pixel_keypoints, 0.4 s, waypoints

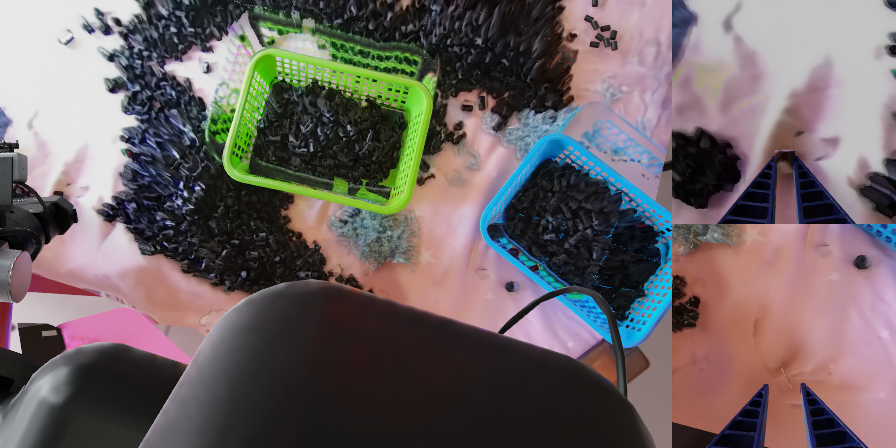R 179 230 941, 2 -36 93, 100 4 0, 28. L -458 -42 1040, -3 -41 91, 100 -5 1, 16. Camera 1035, 0 -16 -99

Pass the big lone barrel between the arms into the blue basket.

R634810500603729500638731500 L178517454218469459205470459
